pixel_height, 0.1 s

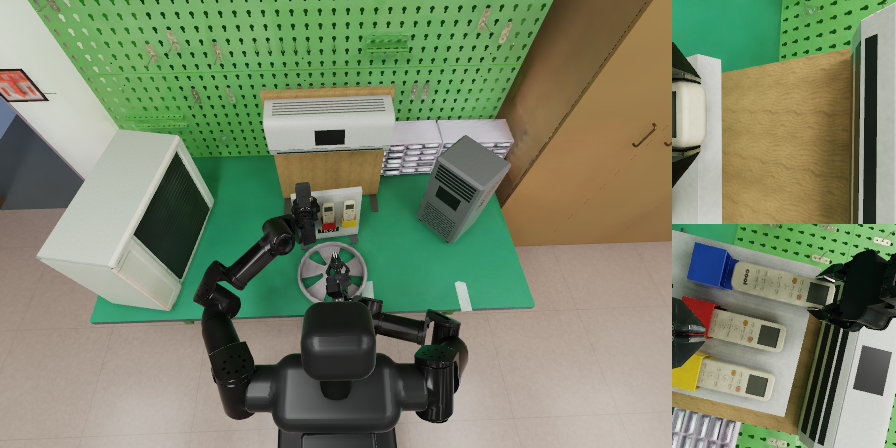R -3 1180 573, -12 -12 99, 97 -23 9, 0. L -116 1056 738, -10 51 86, 99 1 12, 46. Camera 1394, 0 86 52, 100 0 0

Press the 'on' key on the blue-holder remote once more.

R336256215 L305201333500500501454
